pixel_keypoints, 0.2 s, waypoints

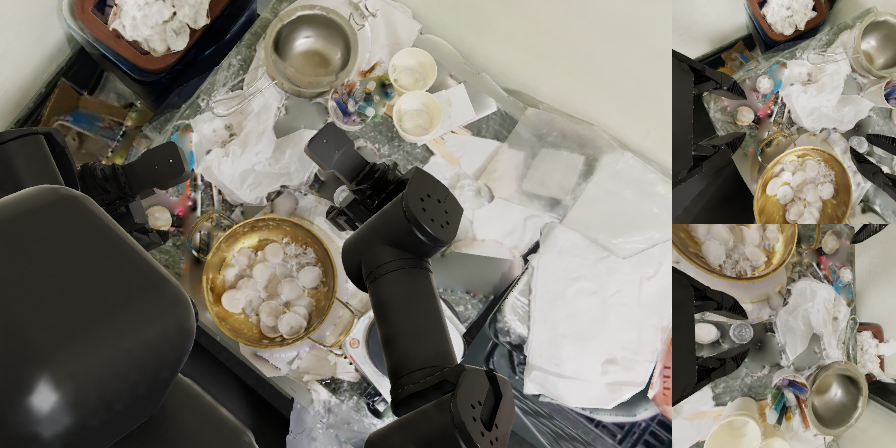R 19 -38 1372, -27 -3 96, 64 -75 16, 49. L -259 -12 1343, 23 12 97, 35 91 -19, 58. Camera 1351, 0 -21 -98

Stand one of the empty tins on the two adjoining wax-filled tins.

R539462500501483501524441499 L280470500326523500310452500
